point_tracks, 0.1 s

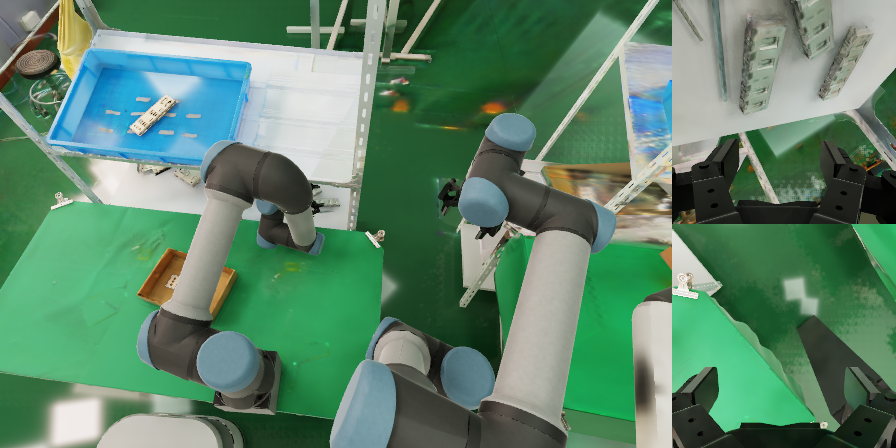R 291 -1 889, -1 53 85, 71 60 -37, 85. L -66 -105 1457, 53 -13 84, -26 -97 1, 56. Camera 1311, 3 -51 -86
0: (479.2, 192.1, 0.788)
1: (443.7, 210.1, 0.909)
2: (481.4, 237.5, 0.870)
10: (299.1, 198.5, 1.357)
11: (315.8, 186.4, 1.458)
12: (321.0, 205.8, 1.457)

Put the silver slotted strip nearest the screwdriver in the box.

0: (479.1, 192.1, 0.788)
1: (443.7, 210.1, 0.909)
2: (481.4, 237.5, 0.870)
10: (299.1, 197.2, 1.368)
11: (316.3, 187.5, 1.471)
12: (320.6, 205.3, 1.467)
